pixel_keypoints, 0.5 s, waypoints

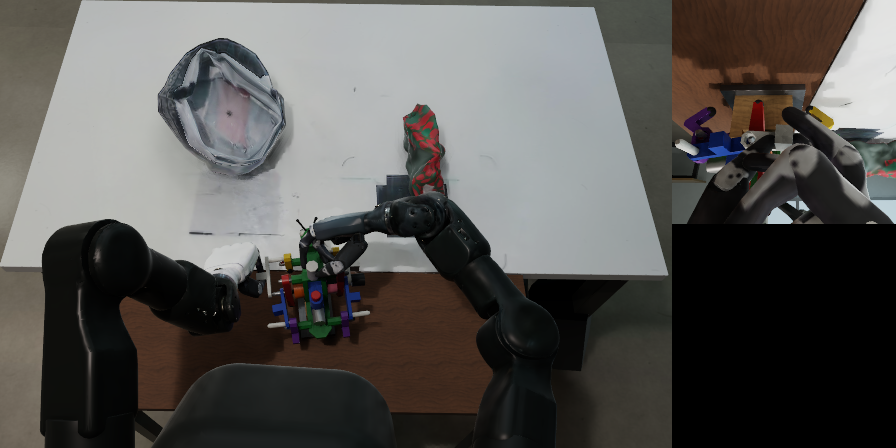R -41 79 1017, -61 78 -17, -79 -56 27, 20, tips -74 91 151, -80 134 160, -83 101 130, -110 121 131, -96 103 84. L -133 96 1094, 68 29 67, -11 -87 48, 14, tips 65 102 153, 68 140 158, 74 111 130, 101 133 132, 88 112 84. Camera 1102, 1 -49 -87

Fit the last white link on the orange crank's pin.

R519488500481576503472565497i500500500r500500500 L372561499427574497427590504t500500500i500500500m500500500
